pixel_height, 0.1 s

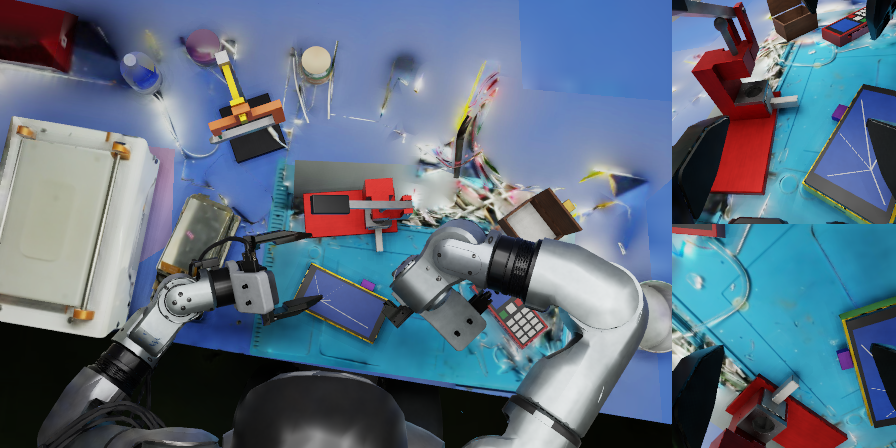R 115 785 27, 13 99 1, -74 10 -67, 81. L -31 784 49, 93 28 22, 15 26 -95, 80. Camera 873, 1 99 14, 100 -1 0

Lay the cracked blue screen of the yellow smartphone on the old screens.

R409294080495489500501 L309269084496508505501
